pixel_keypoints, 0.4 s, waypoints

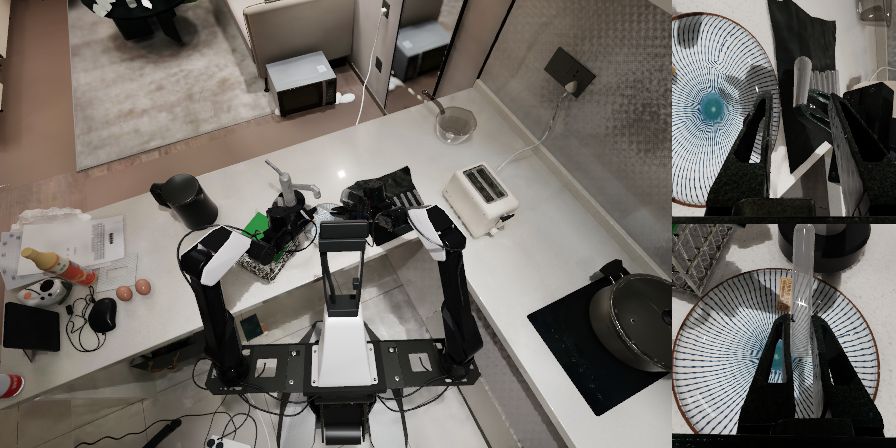R -6 -41 1074, -86 -3 51, 29 -85 44, 10. L -78 -41 1037, 50 -48 72, 55 -47 -69, 30. Camera 1042, 0 -46 -89

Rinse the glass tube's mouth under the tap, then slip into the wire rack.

R530483499497487501499479497 L458506503484472500474486506
